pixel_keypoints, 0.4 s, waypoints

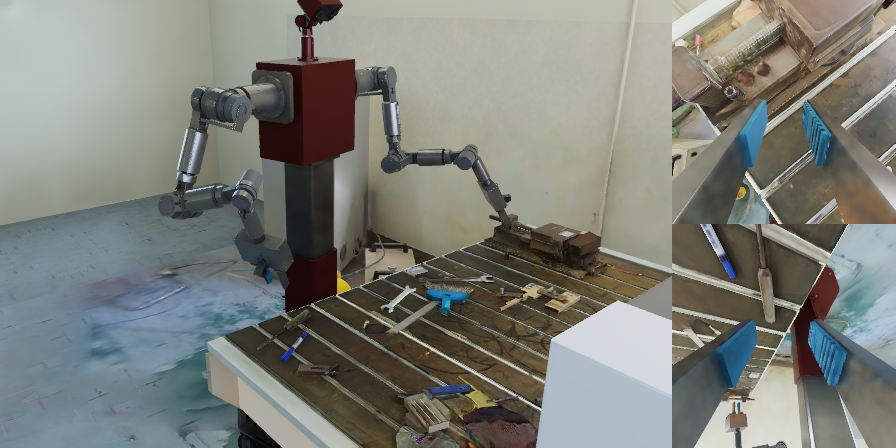R -164 157 1675, 22 72 66, -85 -18 49, 47. L 619 -11 2198, 50 81 31, 2 35 -94, 32. Base. Camera 873, 0 -94 -34

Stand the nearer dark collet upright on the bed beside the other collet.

R429540500450587501433581499 L660455501674494516666489509 B500500500
